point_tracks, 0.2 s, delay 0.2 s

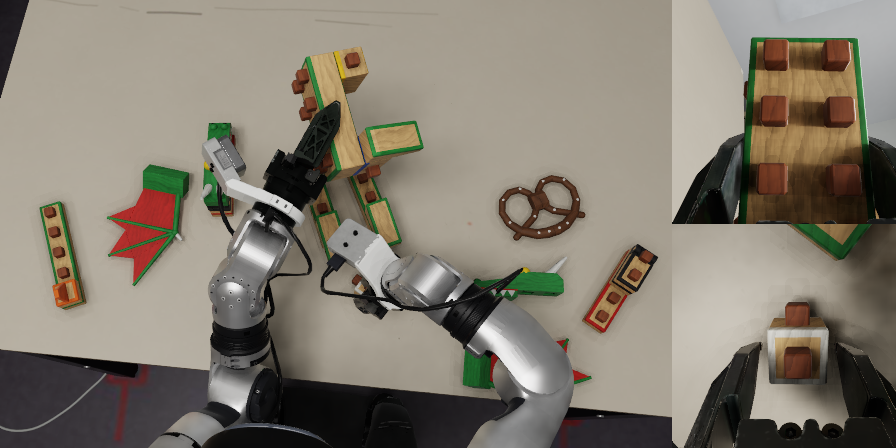R 50 92 911, -24 15 96, 62 -74 27, 45. L -10 -116 720, 46 -86 21, 20 -13 -97, 63. Camera 919, 0 -30 -95
0: (399.7, 284.0, 0.795)
1: (357.4, 307.1, 0.902)
2: (385.3, 271.5, 0.919)
10: (275.9, 212.5, 0.694)
11: (334.8, 108.1, 0.679)
12: (320.8, 129.9, 0.760)

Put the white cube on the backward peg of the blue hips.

0: (399.8, 283.8, 0.797)
1: (367.4, 294.2, 0.910)
2: (376.0, 283.3, 0.915)
10: (275.9, 212.5, 0.694)
11: (331.1, 113.9, 0.699)
12: (323.9, 125.0, 0.740)
